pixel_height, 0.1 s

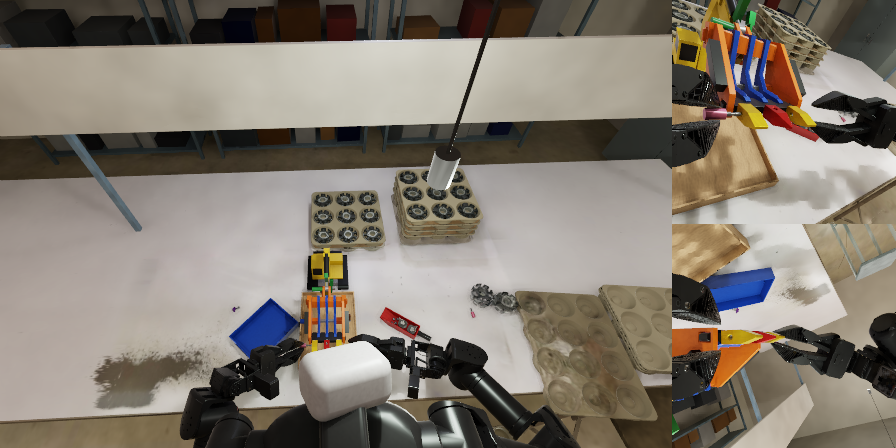R 49 1032 366, -97 10 22, -1 -92 38, 26. L -111 1029 360, 70 49 52, 2 71 -70, 11. Camera 1258, 0 77 64, 100 0 0

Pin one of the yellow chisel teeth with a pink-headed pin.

R352345226500500500500 L302346229500500500489
